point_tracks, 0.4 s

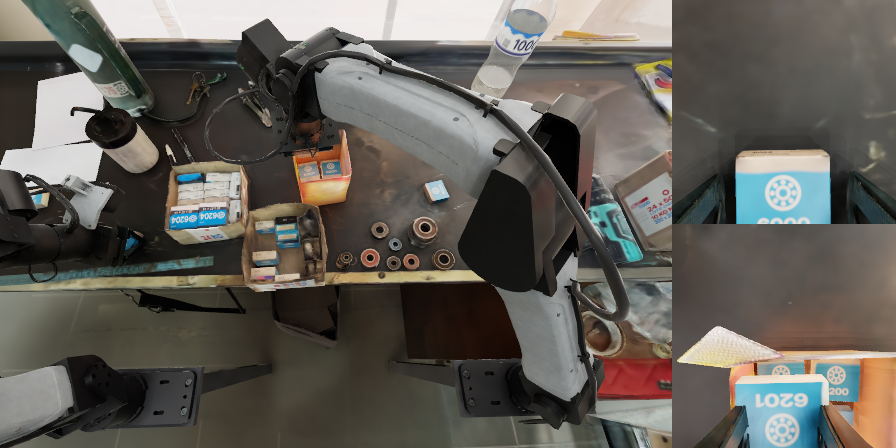R -56 -150 550, -9 0 100, 98 -16 9, 36. L -405 29 560, 8 0 100, 98 20 -8, 63. Camera 548, 2 -41 -91
0: (305.2, 120.9, 0.430)
1: (291.4, 145.6, 0.547)
2: (320.8, 141.5, 0.552)
10: (58.6, 243.1, 0.440)
11: (143.2, 243.6, 0.556)
12: (102.9, 234.6, 0.563)

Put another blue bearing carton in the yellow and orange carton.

0: (306.2, 118.9, 0.427)
1: (281.0, 145.3, 0.542)
2: (332.0, 138.1, 0.551)
10: (59.0, 243.1, 0.440)
11: (142.8, 243.6, 0.557)
12: (103.2, 235.0, 0.563)
